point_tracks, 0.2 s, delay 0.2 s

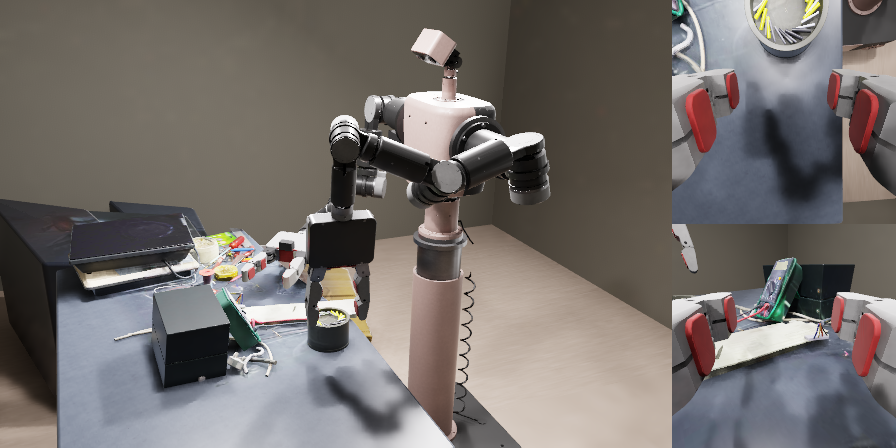R -192 148 1802, -33 38 -86, -94 -9 33, 105. L 2 211 1523, -4 87 49, 98 -6 20, 99. Camera 845, 0 -94 -34
0: (283.3, 259.5, 1.905)
1: (286.6, 281.0, 1.781)
2: (244.9, 275.6, 1.822)
10: (339.2, 272.4, 1.464)
11: (361.8, 313.6, 1.535)
12: (311.2, 318.2, 1.511)

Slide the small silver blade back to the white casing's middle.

0: (283.3, 259.5, 1.905)
1: (286.7, 281.0, 1.781)
2: (244.9, 275.7, 1.822)
10: (338.3, 272.2, 1.463)
11: (362.6, 312.7, 1.536)
12: (309.1, 318.0, 1.511)
